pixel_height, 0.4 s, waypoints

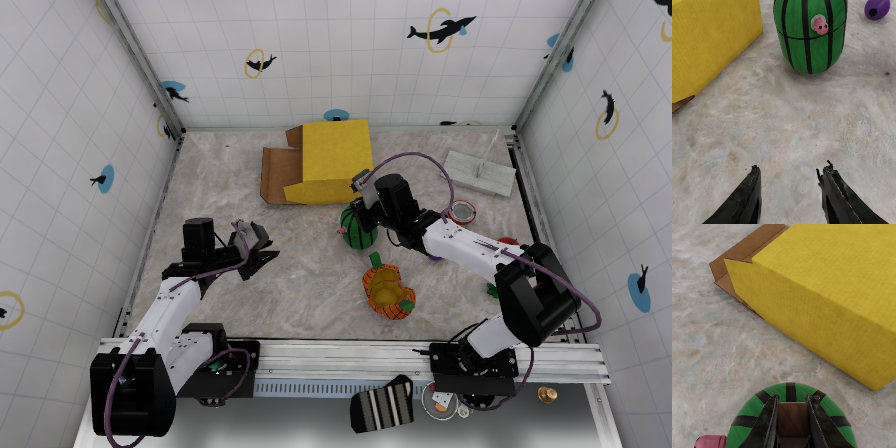R 27 784 510, -54 57 62, 77 3 64, 15. L -186 814 402, 74 49 45, 52 -1 -85, 32. Camera 946, -3 87 50, 100 3 0

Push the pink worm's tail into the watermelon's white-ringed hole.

R377184203512485508485 L271249133499500500501
